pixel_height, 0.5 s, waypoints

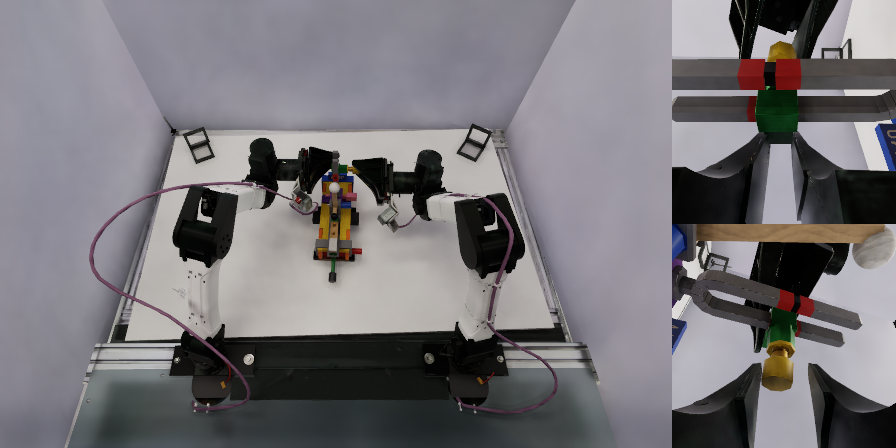R 47 755 616, -100 1 3, -2 -93 -36, 39. L -11 759 649, 100 -1 -3, 1 100 -2, 20. Camera 961, -1 86 51, 100 1 0

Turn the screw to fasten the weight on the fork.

R357169206500500500487 L334160202500500500480
